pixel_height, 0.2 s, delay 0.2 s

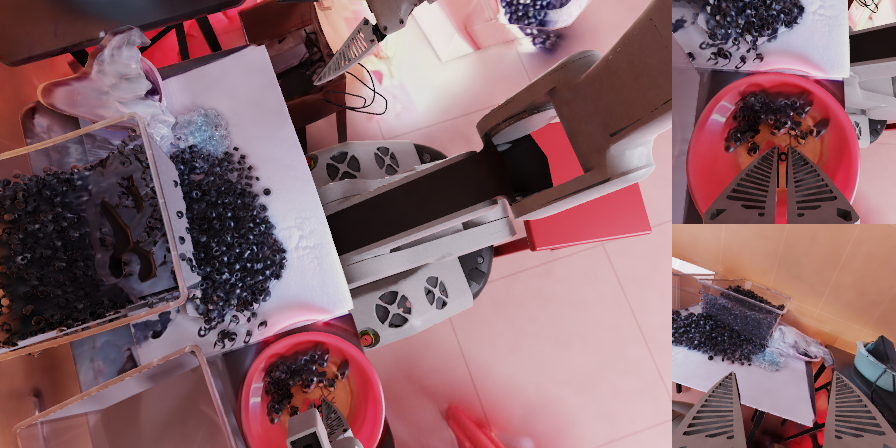R -52 591 394, -88 37 -29, -41 -33 85, 119. L -25 708 -174, -11 95 28, 93 -1 38, 11. Camera 737, 0 98 17, 100 0 0

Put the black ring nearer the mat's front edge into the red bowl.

L321411023500500500495
